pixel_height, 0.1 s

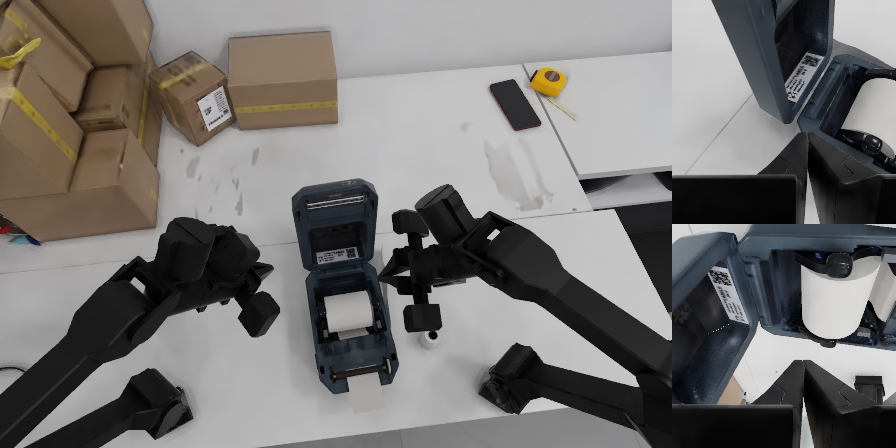R 77 656 254, -61 78 12, 7 21 -97, 0. L -118 635 260, 59 66 46, 63 -2 -78, 0. Camera 851, 0 88 48, 100 1 0

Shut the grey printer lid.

R390271203502503499500 L268266217500500500500
